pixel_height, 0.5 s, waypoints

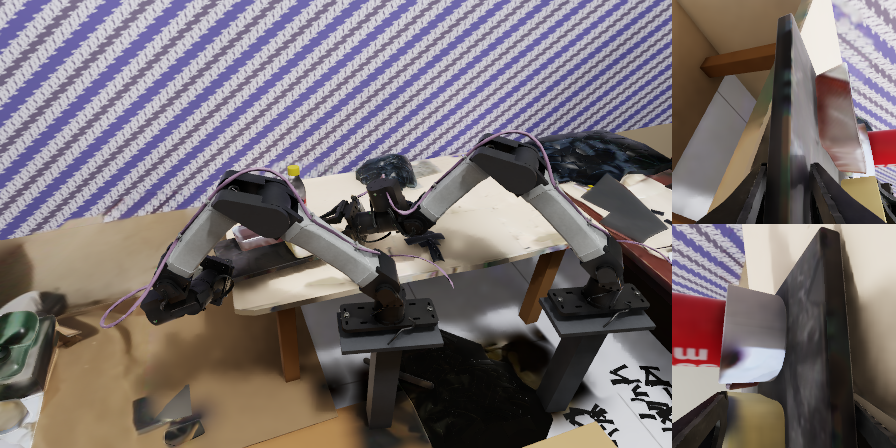R -20 739 932, -89 37 26, 38 93 -2, 61. L -255 751 801, 15 38 91, 28 -90 33, 23. Camera 782, 0 61 79, 100 0 0

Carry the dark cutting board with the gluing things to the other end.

R325230038501499502501 L227269026497502500494
